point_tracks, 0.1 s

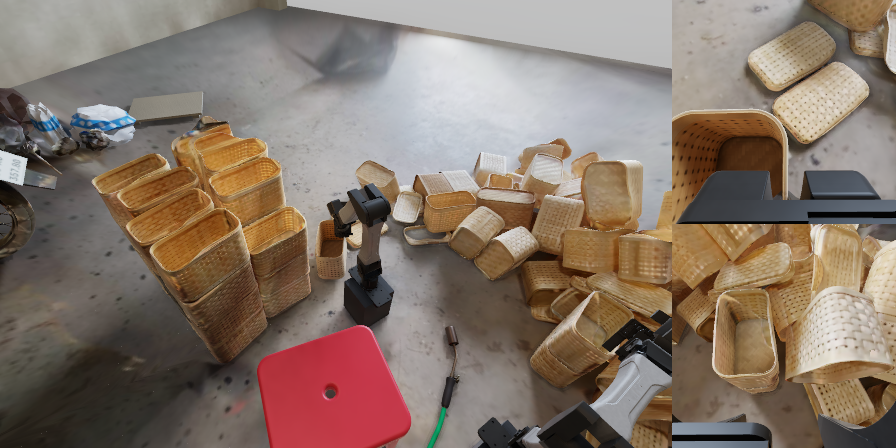R 760 357 847, 61 19 77, 55 59 -59, 74. L 38 58 1488, 10 11 99, 100 -1 -10, 2. Camera 1273, 0 -70 -72
0: (631.8, 367.7, 0.754)
1: (608.8, 346.3, 0.874)
2: (647.8, 376.5, 0.819)
10: (342.3, 234.7, 1.369)
11: (346.8, 236.7, 1.487)
12: (341.9, 236.8, 1.489)

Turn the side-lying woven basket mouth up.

0: (631.7, 367.7, 0.755)
1: (608.8, 346.3, 0.874)
2: (647.7, 376.6, 0.819)
10: (341.0, 237.9, 1.385)
11: (344.2, 239.6, 1.504)
12: (339.9, 239.4, 1.505)
